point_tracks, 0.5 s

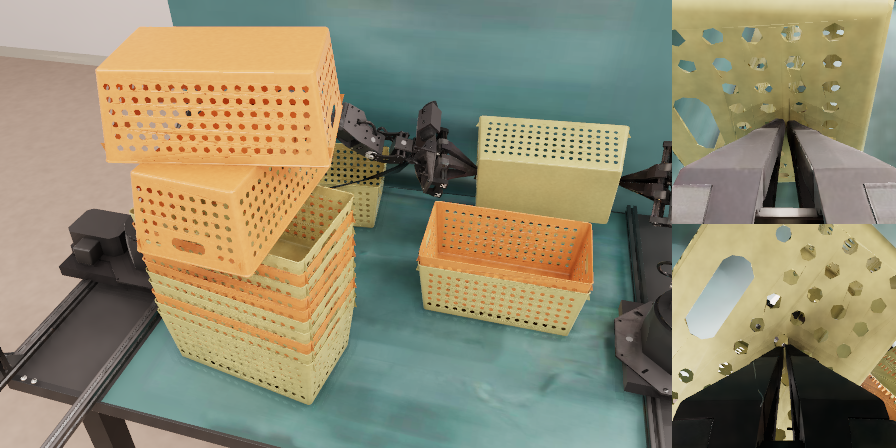R 544 -79 1168, -74 -12 66, -22 97 -7, 0. L 276 -110 1246, 97 22 11, -11 80 -59, 0. Camera 807, -4 -80 -60
0: (694.8, 187.2, 1.089)
1: (624.4, 177.0, 1.169)
2: (622.5, 187.2, 1.167)
10: (416.3, 155.4, 1.232)
11: (473.0, 173.1, 1.240)
12: (472.9, 165.7, 1.252)

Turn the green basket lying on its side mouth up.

0: (686.3, 189.0, 1.079)
1: (614.1, 173.5, 1.140)
2: (611.8, 184.1, 1.141)
10: (413.4, 154.2, 1.188)
11: (475.4, 167.7, 1.177)
12: (476.0, 159.0, 1.187)
